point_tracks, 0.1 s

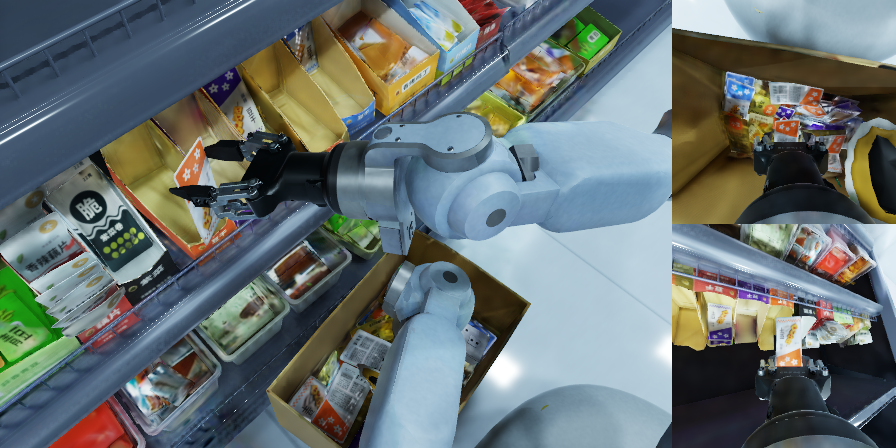R -158 -57 588, -92 -8 39, -31 76 -57, 57. L 100 239 930, -8 48 87, -50 74 -46, 72. Camera 1179, 0 -53 -85
0: (287.9, 176.5, 0.541)
1: (206.5, 147.7, 0.610)
2: (173.8, 198.0, 0.565)
10: (408.1, 342.0, 0.825)
11: (382.1, 385.7, 0.909)
12: (405.8, 340.1, 0.951)

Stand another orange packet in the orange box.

0: (287.8, 176.4, 0.540)
1: (205.5, 149.2, 0.608)
2: (175.0, 196.1, 0.567)
10: (407.9, 343.1, 0.831)
11: (382.1, 386.4, 0.915)
12: (405.9, 341.1, 0.957)
